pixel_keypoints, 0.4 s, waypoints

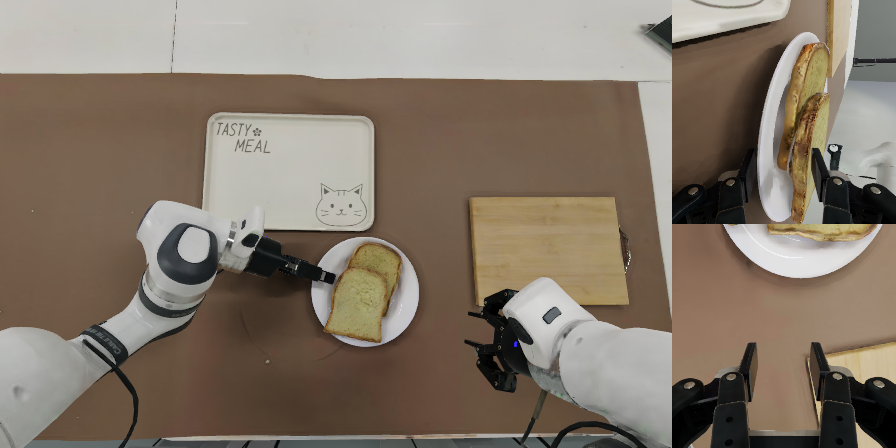R 227 171 557, -17 13 98, 20 -97 16, 41. L -24 109 710, 84 34 42, 45 0 -89, 50. Camera 757, 2 -15 -99

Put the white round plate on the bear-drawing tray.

R691680500636683501641631499 L436551500496581505483575497
